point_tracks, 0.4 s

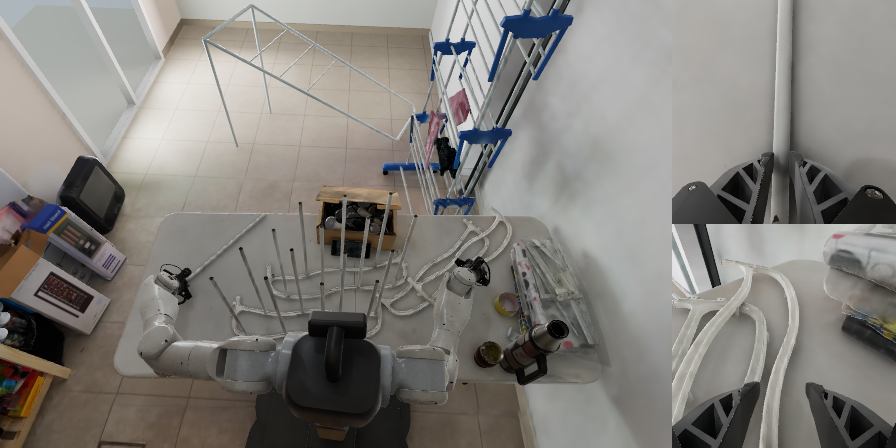R 573 173 1467, 59 -18 79, 70 59 -39, 36. L -619 238 1474, -6 8 100, 71 70 -1, 11. Camera 1379, 1 -56 -83
0: (468.4, 275.1, 1.372)
1: (471.3, 262.3, 1.478)
2: (483.2, 271.0, 1.456)
10: (172.5, 285.1, 1.354)
11: (186.7, 285.1, 1.474)
12: (181.4, 279.7, 1.474)

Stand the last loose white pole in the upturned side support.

0: (468.3, 275.1, 1.372)
1: (471.3, 262.3, 1.478)
2: (483.1, 271.1, 1.456)
10: (175.3, 287.4, 1.346)
11: (189.6, 287.8, 1.464)
12: (186.1, 284.3, 1.465)
